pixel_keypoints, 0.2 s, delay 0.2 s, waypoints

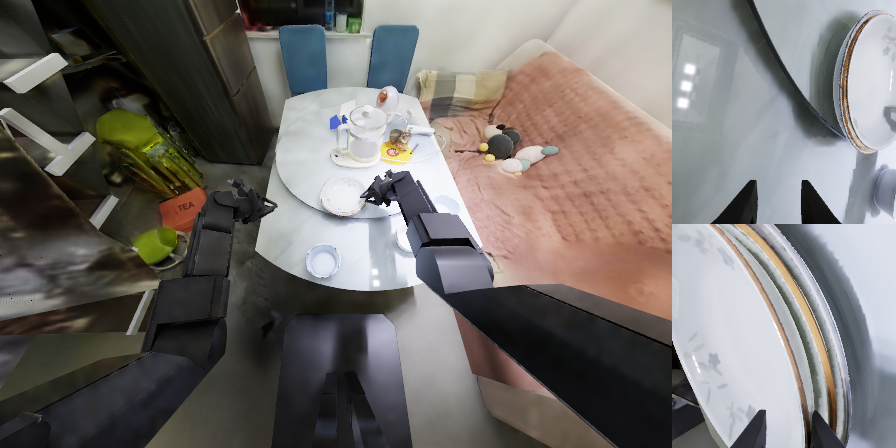R 109 -102 724, -66 16 74, 65 60 46, 20. L -212 -56 629, 56 -7 83, 69 -52 -51, 20. Base. Camera 636, 0 -50 -87

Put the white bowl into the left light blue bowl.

R568442440535452447541463448 L402474500441469496433481504 B500500500
